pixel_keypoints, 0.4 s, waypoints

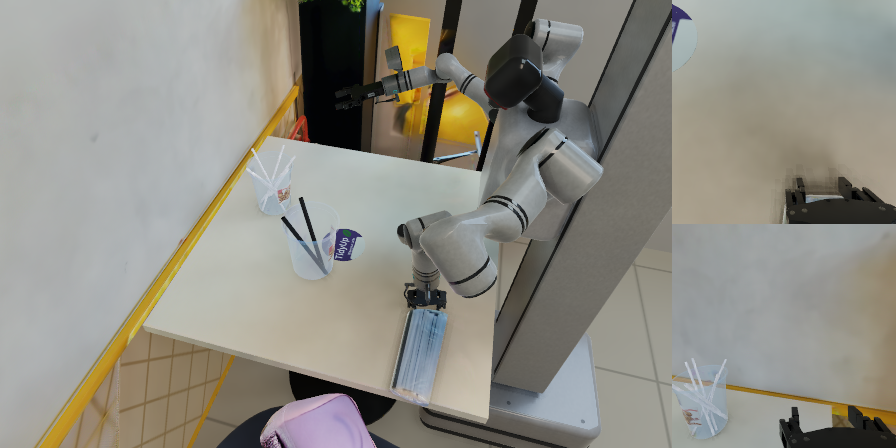R 13 -378 1445, -95 21 22, 0 -70 71, 64. L 213 196 1122, 16 57 81, 98 0 -19, 47. Camera 963, 0 -70 -71

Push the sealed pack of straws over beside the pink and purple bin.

L588610449604647453571646454
